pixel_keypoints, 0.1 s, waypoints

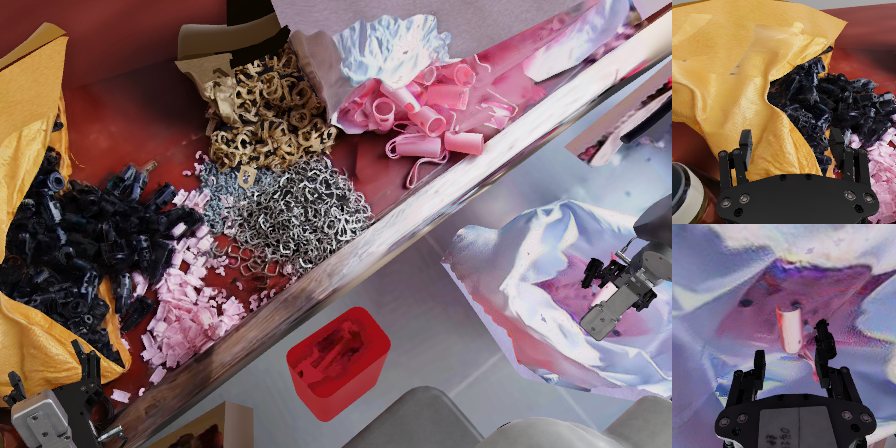R 472 114 1353, 0 34 94, -72 -65 23, 46. L -334 168 942, -48 -69 54, 87 -46 19, 70. Camera 1104, 0 -34 -94

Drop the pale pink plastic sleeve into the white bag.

R818556461808610463773566465
